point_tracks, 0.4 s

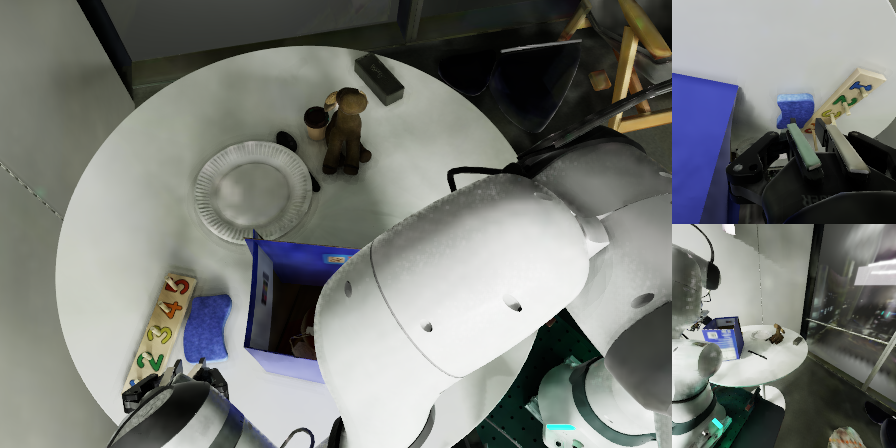R -215 213 702, -7 -18 98, -100 7 -6, 31. Camera 805, 1 -45 -89
0: (168.3, 414.7, 0.584)
1: (207.9, 366.8, 0.704)
2: (172.9, 369.9, 0.701)

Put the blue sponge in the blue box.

0: (172.1, 404.3, 0.602)
1: (223.8, 358.4, 0.723)
2: (163.3, 363.9, 0.718)
